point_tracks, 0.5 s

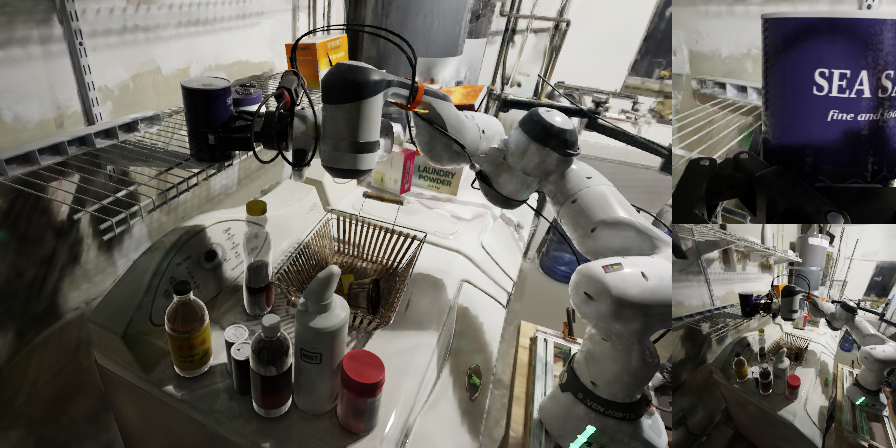R -245 -179 764, -100 -6 -1, 2 -53 85, 85. Camera 632, 6 -85 -53
0: (267.9, 131.0, 0.766)
1: (193.6, 136.8, 0.720)
2: (210.6, 117.9, 0.809)

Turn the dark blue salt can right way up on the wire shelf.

0: (267.9, 130.9, 0.766)
1: (193.3, 137.1, 0.718)
2: (210.8, 117.7, 0.810)
